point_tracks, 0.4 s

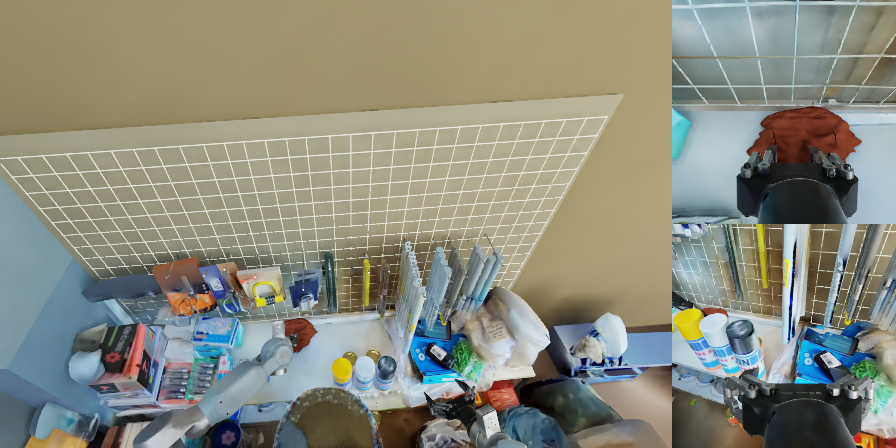R 310 486 1033, -27 -15 95, 93 -29 22, 104. L -189 438 1339, -3 15 99, 100 -7 4, 41. Camera 1283, -3 -70 -71
0: (464.2, 411.9, 0.919)
1: (421.1, 393.5, 1.019)
2: (456.6, 377.5, 1.047)
10: (283.8, 342.3, 1.220)
11: (295.4, 335.7, 1.340)
12: (279.7, 336.9, 1.338)

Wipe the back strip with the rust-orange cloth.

10: (301.8, 340.5, 1.221)
11: (308.3, 335.6, 1.339)
12: (303.2, 335.5, 1.340)
